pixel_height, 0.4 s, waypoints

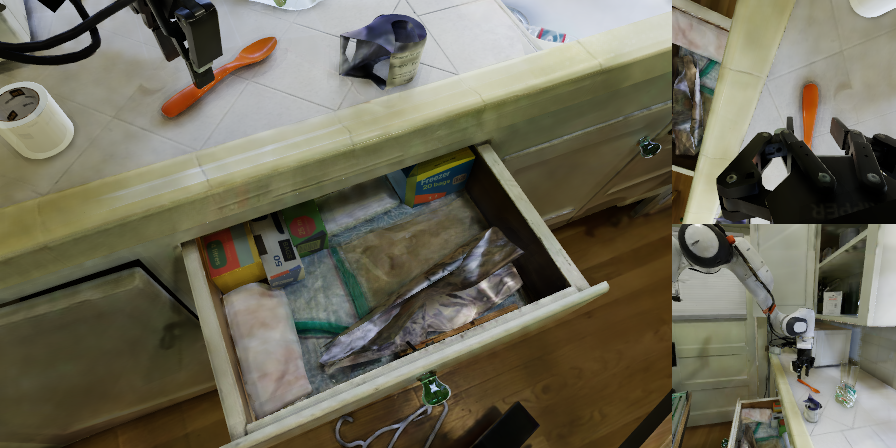R -152 315 343, 0 100 -1, -70 0 72, 51. Camera 369, 0 89 45, 100 0 0

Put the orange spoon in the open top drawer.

R203082014502498500499
